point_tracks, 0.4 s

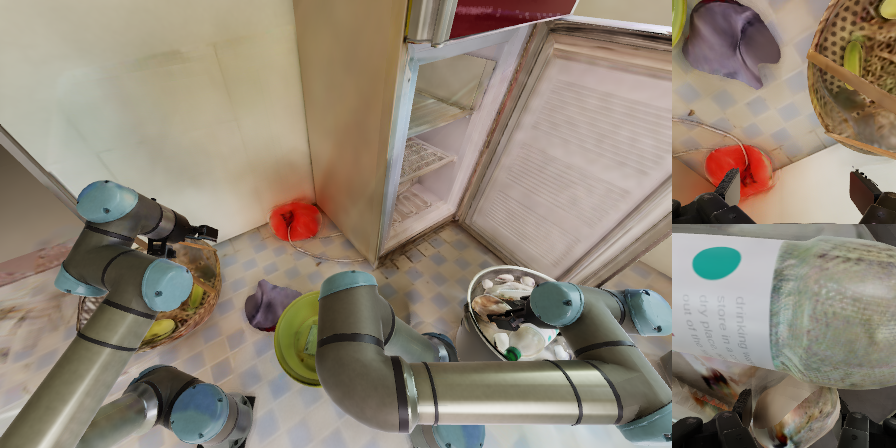R 454 245 707, -22 33 92, -86 38 -34, 63. L -393 42 732, 1 26 96, -100 1 1, 88. Camera 967, -2 -70 -72
0: (539.7, 311.5, 0.597)
1: (507.9, 304.7, 0.721)
2: (488.7, 319.4, 0.693)
10: (173.8, 228.3, 0.616)
11: (181.6, 238.6, 0.733)
12: (218.5, 238.5, 0.732)

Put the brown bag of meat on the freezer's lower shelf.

0: (559.5, 288.7, 0.546)
1: (516.2, 288.2, 0.664)
2: (506.0, 295.9, 0.650)
